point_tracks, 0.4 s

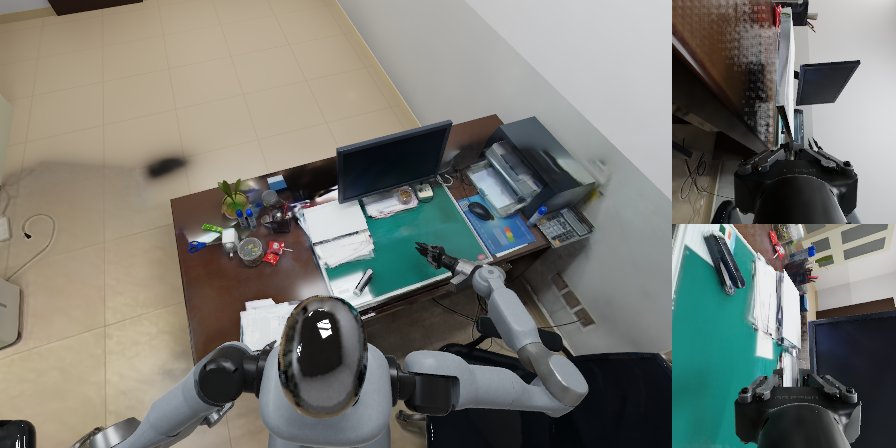R 311 85 1337, -63 -37 69, -14 -81 -56, 22. L -224 429 1267, 68 -61 39, 1 -53 -85, 6. Camera 1357, 0 -52 -86
0: (443.6, 260.0, 1.255)
1: (417.3, 250.5, 1.349)
2: (417.2, 242.0, 1.325)
10: (248.5, 367.8, 1.220)
11: (273.9, 341.3, 1.256)
12: (274.8, 343.0, 1.278)

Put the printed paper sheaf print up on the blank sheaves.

0: (443.6, 260.0, 1.255)
1: (417.4, 250.5, 1.349)
2: (417.3, 242.0, 1.325)
10: (253.0, 345.6, 1.190)
11: (278.7, 319.1, 1.228)
12: (279.5, 320.7, 1.245)
